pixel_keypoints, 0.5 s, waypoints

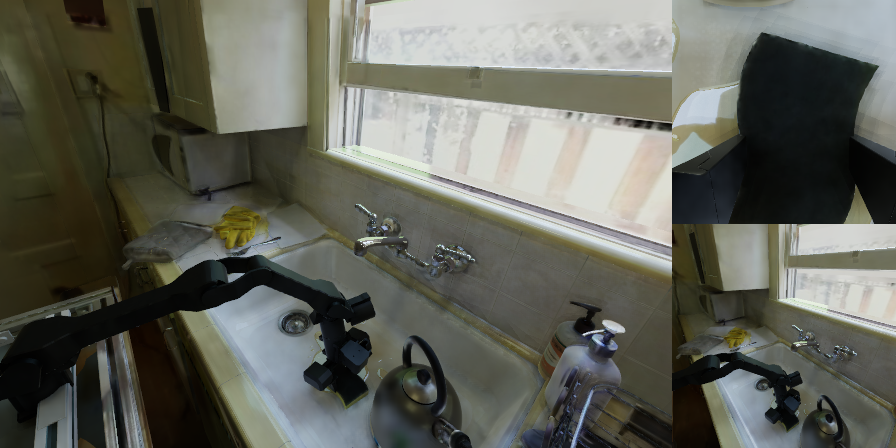R 17 389 744, 17 94 29, -66 33 -68, 55. Camera 704, 5 -89 -46

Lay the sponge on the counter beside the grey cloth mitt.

R486640459504689461487716464
